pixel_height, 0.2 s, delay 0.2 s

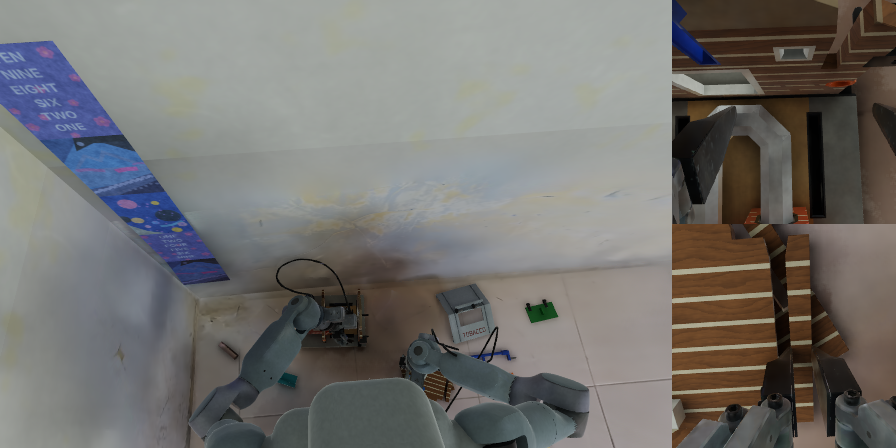R 239 1550 164, -1 100 0, -96 -1 29, 13. L 46 1494 286, 50 86 1, 2 0 -100, 80. Camera 1572, -1 91 41, 100 1 0

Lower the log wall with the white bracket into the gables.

R409366076504488504487 L349318117519524497442
